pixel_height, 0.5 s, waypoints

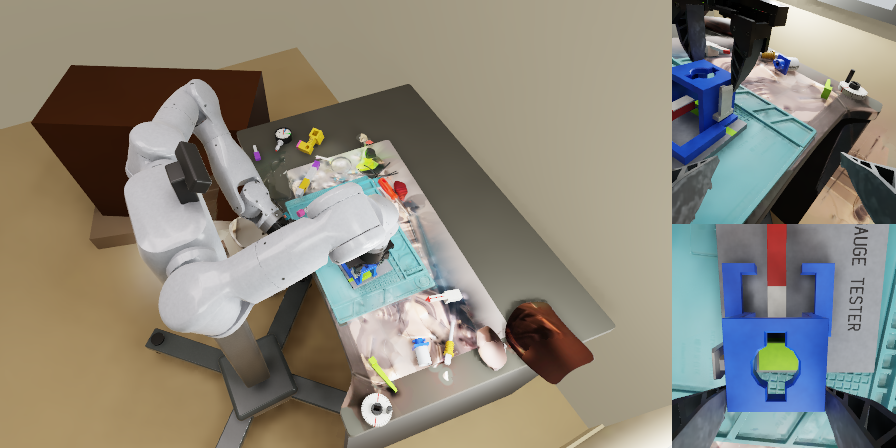R 90 1051 578, 0 100 0, 88 0 48, 54. L -69 1038 589, 71 39 -58, -53 -26 -81, 82. Camera 1118, 0 82 57, 100 0 0

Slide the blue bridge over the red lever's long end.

R366267066500500500484 L312264080500500500501
